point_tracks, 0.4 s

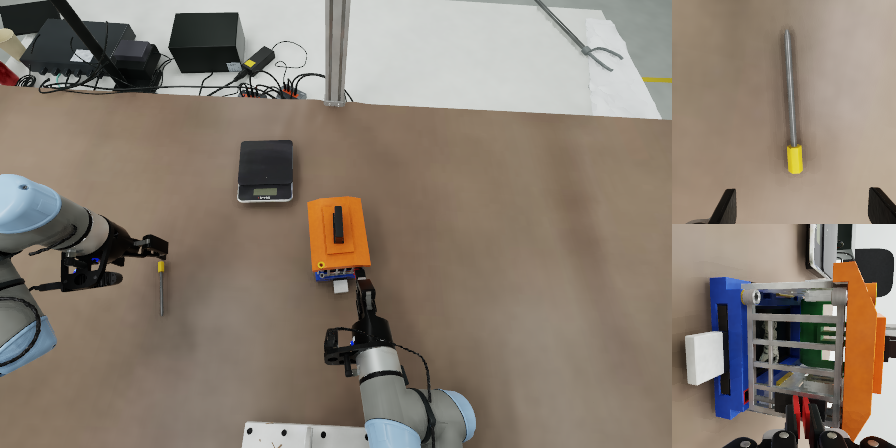R 54 118 648, -10 -70 70, -1 -71 -71, 12. L -434 80 658, -4 36 93, -99 14 -10, 88. Camera 725, 3 -40 -92
0: (370.1, 327.9, 0.564)
1: (359.9, 280.6, 0.660)
2: (360.6, 272.5, 0.637)
10: (107.9, 243.5, 0.546)
11: (119.4, 263.0, 0.653)
12: (169.2, 255.9, 0.663)

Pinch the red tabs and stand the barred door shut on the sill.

0: (370.3, 327.2, 0.565)
1: (359.8, 283.2, 0.670)
2: (361.0, 268.7, 0.630)
10: (107.9, 243.5, 0.546)
11: (119.4, 263.0, 0.652)
12: (169.2, 256.0, 0.663)
